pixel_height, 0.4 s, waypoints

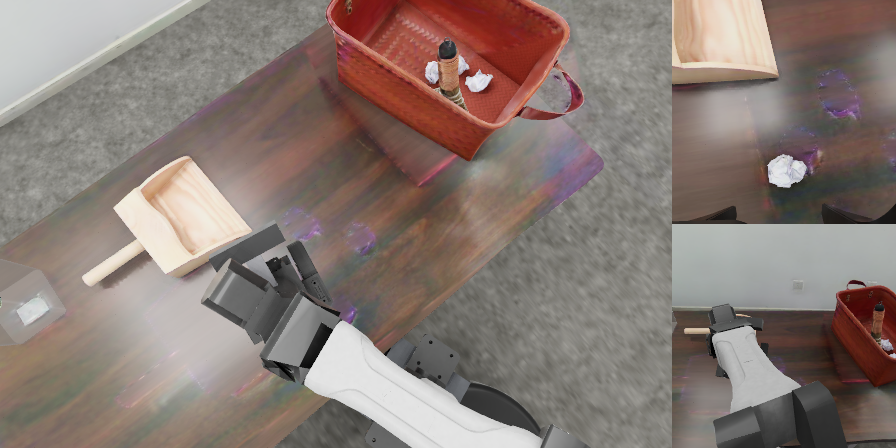R -75 675 47, -22 89 40, 87 -1 49, 74. Camera 757, 0 97 25, 100 0 0

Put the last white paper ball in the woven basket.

R285296020501501501501
